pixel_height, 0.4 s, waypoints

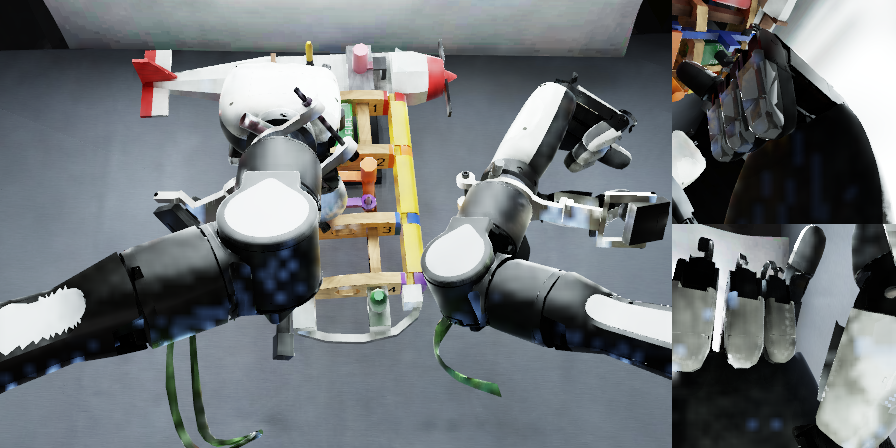R 279 634 358, 66 74 7, -7 15 -99, 22, tips 38 96 69, 40 50 74, 25 72 4, 40 72 -9, 54 69 -26. L -18 586 326, 57 82 9, -12 -2 99, 17, tips 31 -90 67, 31 -49 67, 17 -69 6, 31 -69 -8, 46 -70 -20. Camera 745, 0 90 44, 100 0 0

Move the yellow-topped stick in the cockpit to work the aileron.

R620178111500500500506i500501500 L285041170502476450498t500500500i500499500
